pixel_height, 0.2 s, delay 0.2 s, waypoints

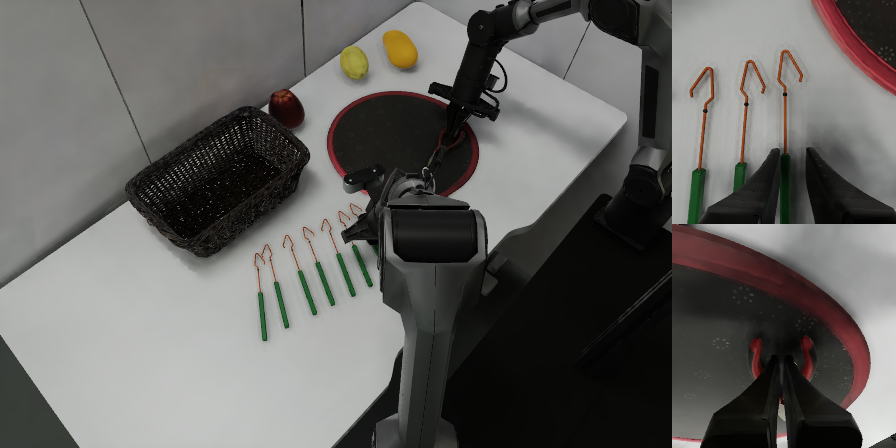R 241 817 761, -18 94 -29, 83 -1 -56, 4. L 72 818 519, -13 94 32, 92 -1 40, 17. Camera 839, 1 84 55, 100 -1 0

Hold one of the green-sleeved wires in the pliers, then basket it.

R452133020498500499499 L373236016498499500499
